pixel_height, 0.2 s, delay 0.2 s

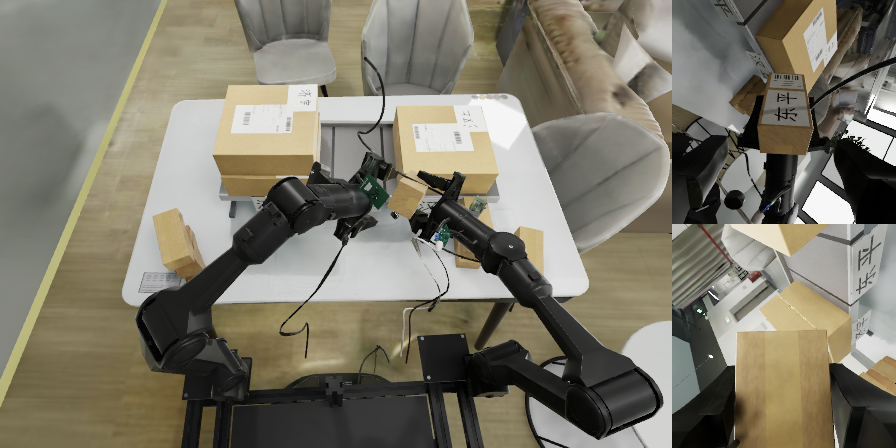R 166 649 450, -57 24 78, -37 78 -51, 60. L 78 568 382, 64 62 46, 37 -77 52, 83. Camera 954, -1 87 50, 100 1 0

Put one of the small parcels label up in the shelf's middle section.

R417192304500500500489 L380196384497510494500
